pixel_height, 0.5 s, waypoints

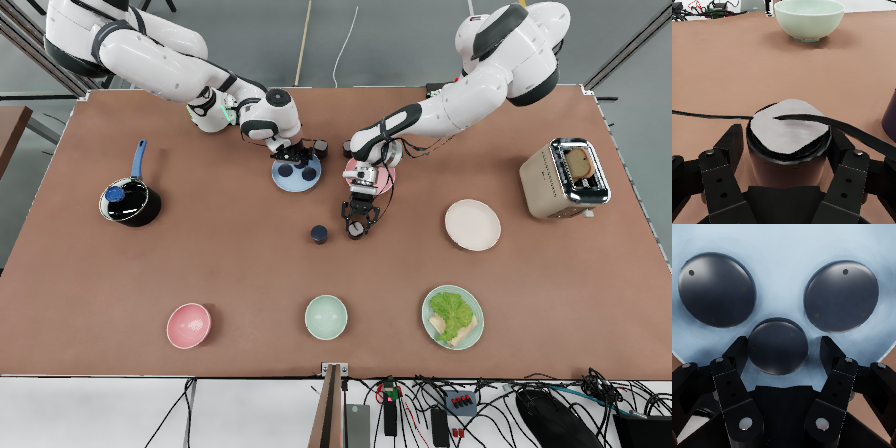R -169 926 603, 1 100 4, -99 1 14, 73. L 62 907 295, -18 36 -91, -98 0 19, 67. Camera 940, -1 94 33, 100 1 0

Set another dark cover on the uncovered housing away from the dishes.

R300162010502500499499 L355232022501500500500
